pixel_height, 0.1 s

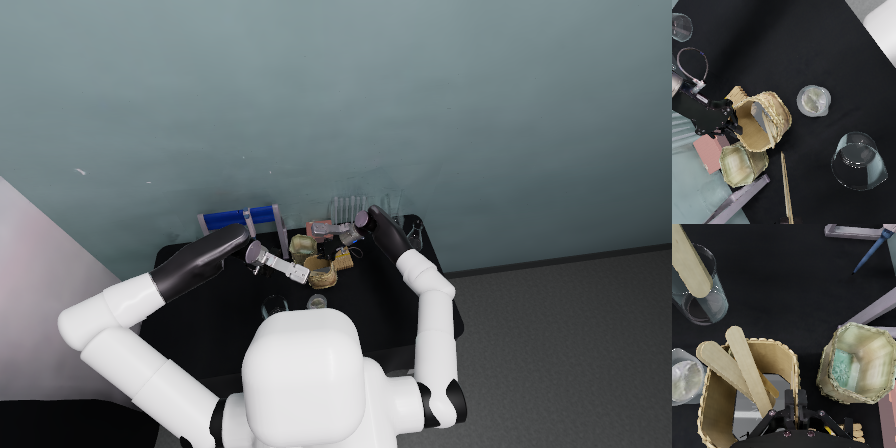R -74 1046 670, -69 73 -5, -16 -8 98, 3. L -193 880 528, 18 92 33, -40 38 -84, 4. Camera 1213, -1 79 62, 100 1 0

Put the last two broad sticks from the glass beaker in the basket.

R320256168500500500497 L285259335500498502496
